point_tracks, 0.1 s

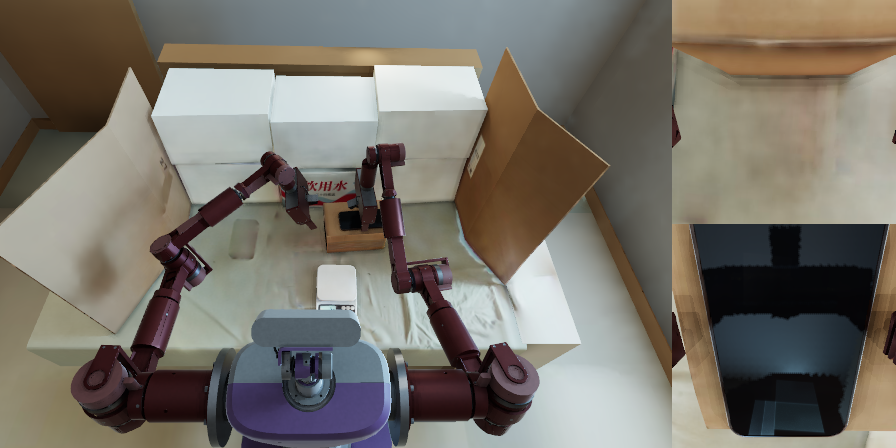R 90 -25 1357, -3 57 82, -11 -82 56, 92. L -83 -33 1350, 35 49 80, 9 83 -55, 92. Camera 1245, 3 -56 -83
0: (365.5, 194.5, 1.258)
1: (364.8, 230.0, 1.325)
2: (360.1, 203.7, 1.388)
10: (296.6, 195.0, 1.254)
11: (312.8, 228.0, 1.319)
12: (310.8, 201.1, 1.380)

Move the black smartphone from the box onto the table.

0: (365.5, 196.3, 1.265)
1: (364.9, 231.6, 1.333)
2: (360.1, 205.2, 1.395)
10: (298.3, 196.4, 1.256)
11: (313.9, 229.4, 1.321)
12: (311.8, 202.7, 1.383)
